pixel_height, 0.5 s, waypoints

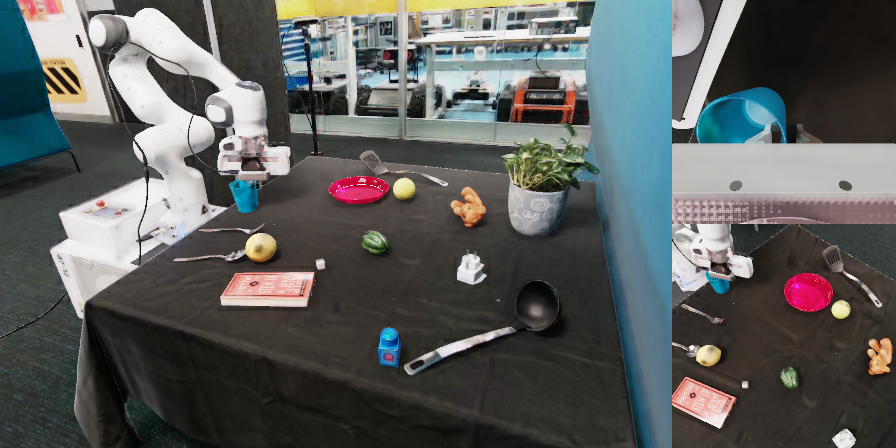R -265 450 1149, -9 100 -1, 99 9 7, 4. Camera 527, -3 46 89, 100 7 0

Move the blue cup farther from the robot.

R255175109500500501496
